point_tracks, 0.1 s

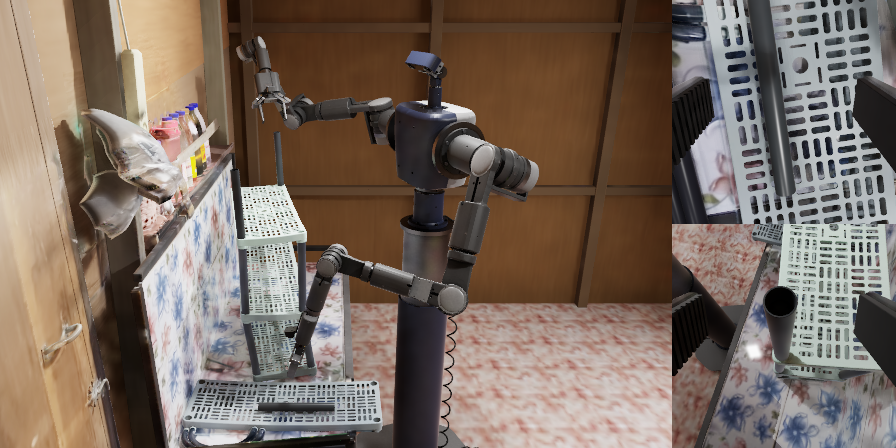R -222 -371 2132, 20 93 -31, -96 12 -24, 73. L -118 398 1640, -29 86 41, 15 -39 91, 72. Camera 1097, 0 -94 -34
0: (269.1, 92.5, 2.169)
1: (287.2, 120.0, 2.143)
2: (261.7, 122.2, 2.121)
10: (305.1, 333.3, 1.590)
11: (297.0, 357.6, 1.681)
12: (289.9, 377.6, 1.598)

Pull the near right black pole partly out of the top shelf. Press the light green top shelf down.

0: (269.0, 92.4, 2.168)
1: (287.3, 119.8, 2.141)
2: (261.3, 121.9, 2.118)
10: (309.9, 317.7, 1.557)
11: (299.1, 338.2, 1.657)
12: (286.4, 358.3, 1.575)
